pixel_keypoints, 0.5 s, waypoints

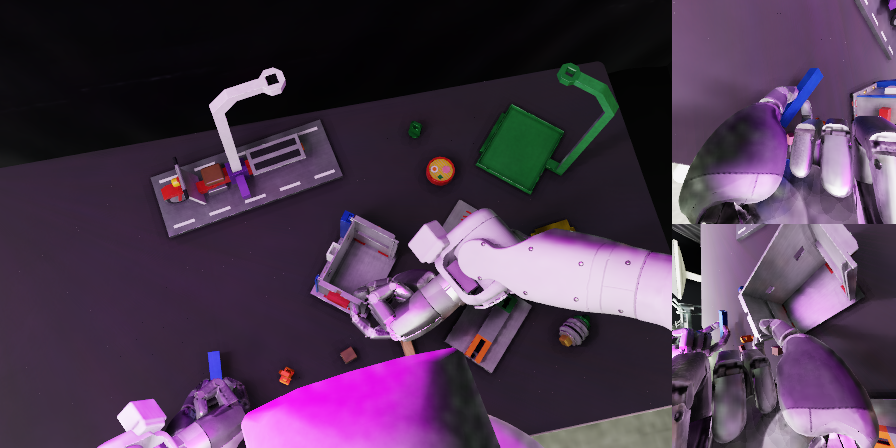R 28 113 981, -85 -16 50, 38 -84 38, 0, tips -42 -90 193, -41 -95 192, -28 -77 98, -6 -78 91, 12 -85 82. L -176 236 981, -15 -56 82, 99 -13 9, 15, tips -44 85 193, -44 109 194, -26 79 99, -6 81 93, 13 87 83. Camera 1059, 0 -30 -96

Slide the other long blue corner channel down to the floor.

R593642500517621501521607499t499501501i500499500 L366848499363714446350717438t500500500
